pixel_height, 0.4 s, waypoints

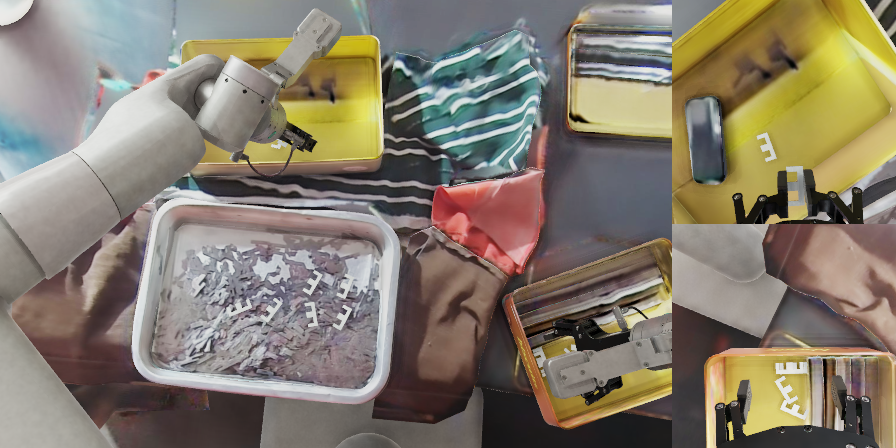R 303 898 4, -38 91 -14, -34 0 94, 69. L -67 902 323, 14 96 24, 85 1 -53, 13. Camera 1000, 0 98 21, 100 0 0

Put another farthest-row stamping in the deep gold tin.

R568363101500500500501 L291125078500496500498
